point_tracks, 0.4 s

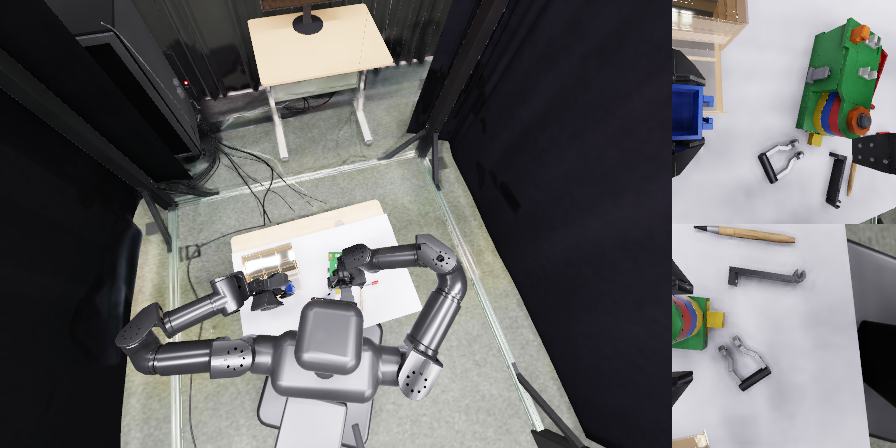R 9 268 1134, -15 51 85, -98 3 -19, 56. L -199 278 1150, 56 19 80, 22 90 -37, 39. Camera 1294, 2 -38 -92
0: (342.9, 277.7, 1.032)
1: (346.8, 286.5, 1.141)
2: (329.3, 287.8, 1.127)
10: (268.3, 288.8, 1.053)
11: (290.8, 295.6, 1.139)
12: (288.6, 281.9, 1.161)

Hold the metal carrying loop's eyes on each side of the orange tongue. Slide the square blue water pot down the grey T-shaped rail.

0: (344.1, 275.7, 1.030)
1: (347.8, 284.0, 1.140)
2: (330.4, 286.8, 1.123)
10: (273.4, 284.3, 1.055)
11: (294.8, 287.2, 1.147)
12: (294.1, 282.6, 1.154)
